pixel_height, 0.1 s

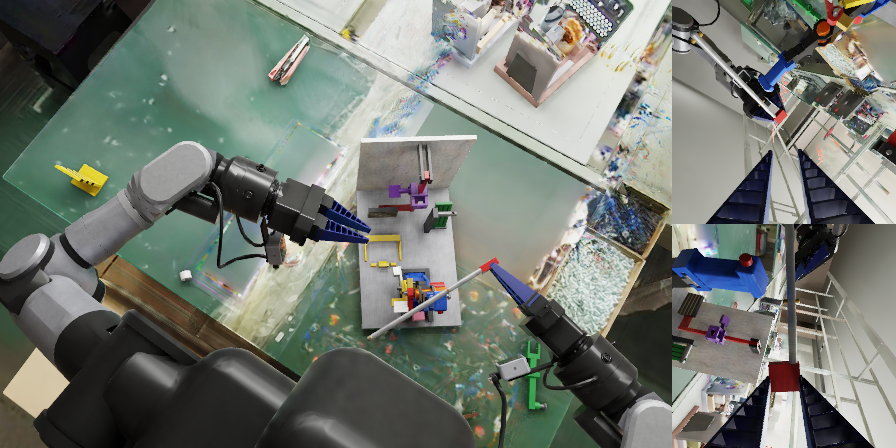R 241 805 161, -69 9 71, -22 -97 -9, 29. L 42 811 219, 91 20 -36, 16 63 76, 27. Camera 1130, 0 96 28, 100 0 0

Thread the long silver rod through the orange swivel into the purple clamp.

R482258343507483478471 L363235319500500500501
